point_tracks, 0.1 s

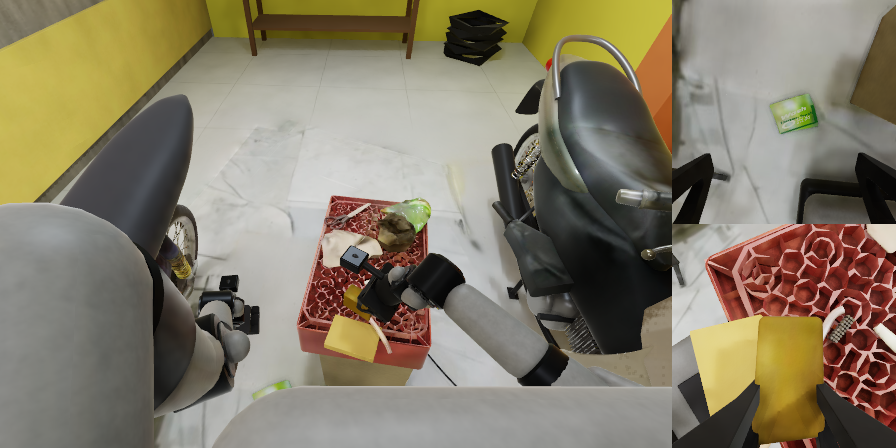R 61 164 697, -42 43 80, 53 -60 60, 29. L -259 265 867, -4 41 91, 100 -7 7, 89. Base. Camera 1333, 0 -69 -72
0: (397.3, 286.2, 0.601)
1: (359.4, 310.9, 0.682)
2: (370.5, 293.8, 0.711)
10: (224.6, 318.3, 0.757)
11: (258.0, 323.4, 0.870)
12: (215.6, 327.2, 0.863)
base: (0.000, 0.000, 0.000)

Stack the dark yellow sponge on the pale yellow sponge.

0: (392.9, 287.8, 0.600)
1: (356.0, 314.2, 0.679)
2: (364.9, 297.0, 0.707)
